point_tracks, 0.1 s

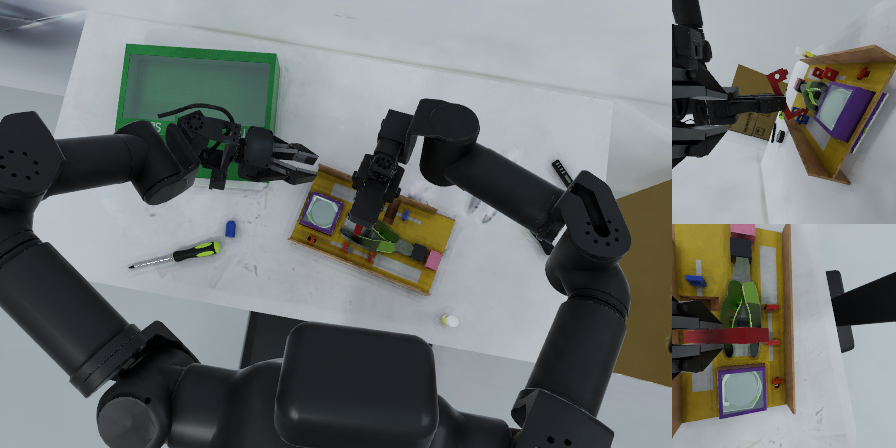R 62 -36 1088, -14 46 87, -93 -37 5, 14. L -50 -103 1012, 93 20 30, 5 -90 44, 28. Camera 1191, 0 -14 -99
0: (381.1, 171.7, 0.983)
1: (376.2, 208.6, 1.087)
2: (360.0, 202.1, 1.089)
10: (243.1, 151.4, 0.976)
11: (309.1, 155.8, 1.023)
12: (307.2, 178.5, 1.002)

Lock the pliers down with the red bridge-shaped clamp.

0: (382.4, 168.6, 0.990)
1: (373.2, 206.9, 1.092)
2: (363.7, 203.1, 1.093)
10: (243.1, 151.4, 0.976)
11: (309.1, 155.8, 1.023)
12: (307.2, 178.7, 1.001)
